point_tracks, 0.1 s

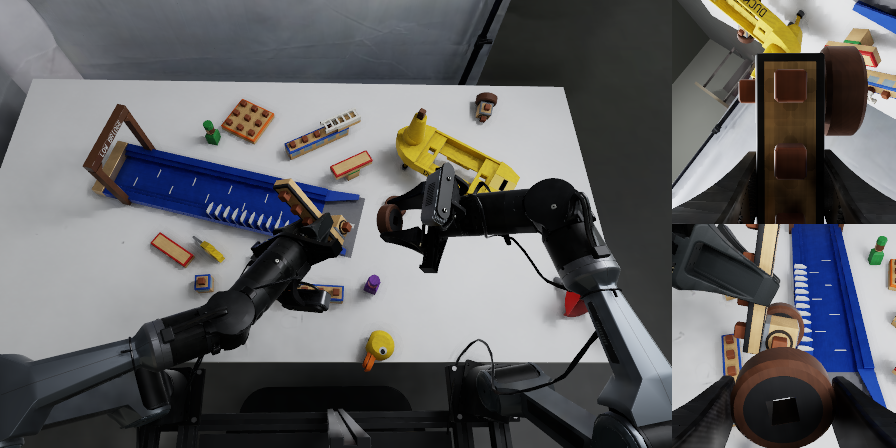R 89 -6 628, -80 6 60, 24 -89 40, 51. L -31 -1 661, 47 -56 68, -80 5 60, 31. Camera 851, 2 -38 -92
0: (471.0, 215.0, 0.556)
1: (389.2, 241.0, 0.613)
2: (397.6, 200.6, 0.642)
10: (274.8, 270.8, 0.579)
11: (305.3, 224.3, 0.676)
12: (329.6, 222.8, 0.646)

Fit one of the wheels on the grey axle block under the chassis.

0: (464.1, 216.1, 0.562)
1: (386.1, 230.0, 0.627)
2: (389.9, 213.3, 0.640)
10: (274.8, 271.0, 0.579)
11: (311.6, 223.3, 0.666)
12: (321.2, 222.6, 0.654)
